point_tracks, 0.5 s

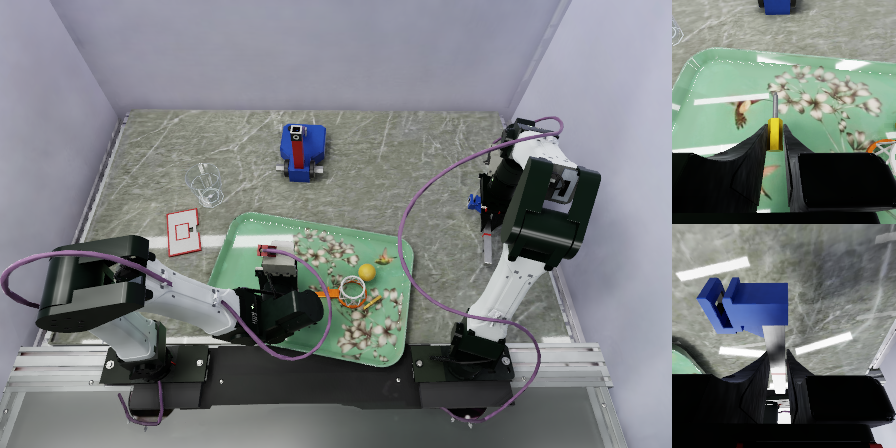R 351 1 957, -2 50 86, 99 15 -7, 16. L -108 92 888, 5 -68 74, 100 5 -2, 15. Camera 878, 1 -53 -85
0: (506.1, 195.5, 0.853)
1: (478.9, 223.4, 0.958)
2: (494.5, 225.7, 0.956)
10: (277.5, 312.7, 0.800)
11: (294.1, 266.9, 0.888)
12: (277.9, 266.0, 0.888)

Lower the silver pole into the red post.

0: (494.7, 188.2, 0.841)
1: (466.6, 210.0, 0.952)
2: (475.1, 211.4, 0.953)
10: (281.9, 285.4, 0.803)
11: (296.2, 246.2, 0.898)
12: (287.0, 245.3, 0.898)
